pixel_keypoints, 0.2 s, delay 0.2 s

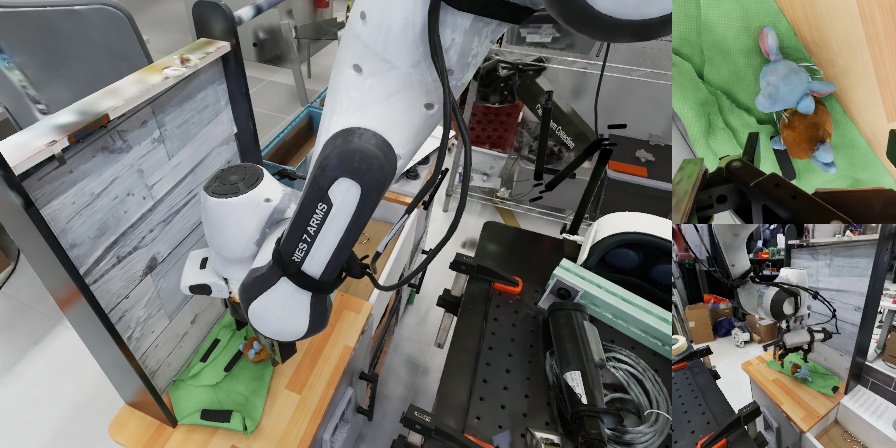R -125 200 719, -3 73 68, 72 49 -49, 91. Camera 679, 0 -74 -67

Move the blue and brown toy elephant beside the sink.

R417623520402655517443719521
